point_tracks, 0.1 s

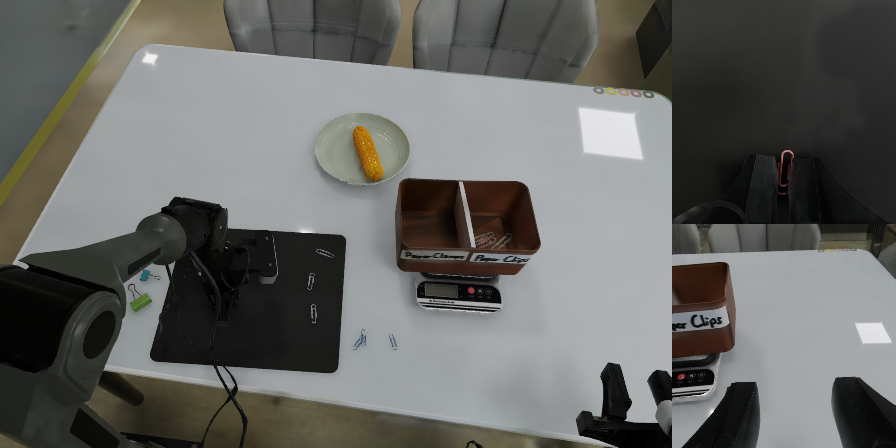R 352 184 540, 16 -63 76, 99 12 -11, 36. L -178 117 771, -1 55 84, 11 83 -55, 5. Camera 733, 0 -53 -85
0: (677.8, 490.3, 0.448)
1: (611.4, 377.3, 0.543)
2: (662.0, 384.9, 0.537)
10: (214.3, 258.8, 0.671)
11: (229.4, 300.6, 0.764)
12: (229.6, 287.0, 0.778)

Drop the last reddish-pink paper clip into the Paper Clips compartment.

0: (677.8, 490.3, 0.448)
1: (611.4, 377.3, 0.543)
2: (661.9, 384.9, 0.537)
10: (212.0, 254.6, 0.659)
11: (227.7, 296.6, 0.754)
12: (227.9, 284.6, 0.765)
